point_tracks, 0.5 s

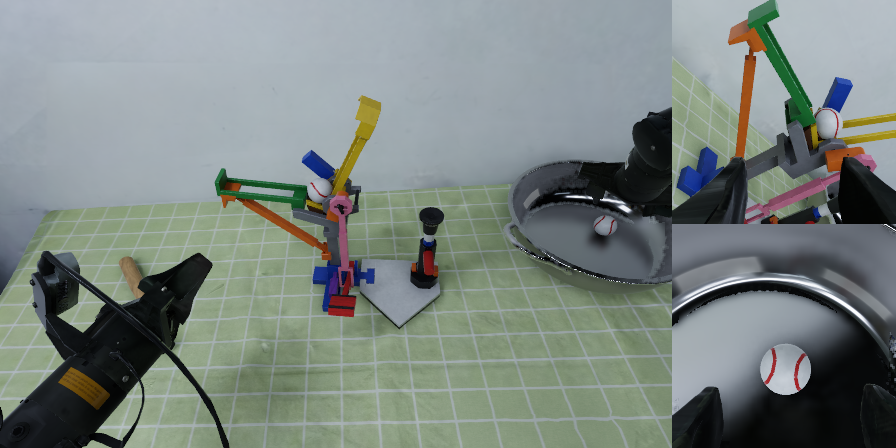R 440 -35 635, 35 29 89, 84 33 -43, 57. L -156 55 450, 40 -60 70, 46 -52 -71, 39. Camera 547, -7 -71 -70
0: (649.9, 168.9, 0.528)
1: (596.3, 193.1, 0.652)
2: (654.0, 208.9, 0.619)
10: (104.0, 368.2, 0.366)
11: (197.5, 262.5, 0.429)
12: (185.7, 286.2, 0.471)

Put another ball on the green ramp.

0: (648.6, 170.7, 0.534)
1: (595.1, 194.9, 0.657)
2: (652.5, 211.4, 0.624)
10: (103.7, 368.0, 0.366)
11: (197.6, 262.3, 0.428)
12: (185.7, 286.5, 0.471)
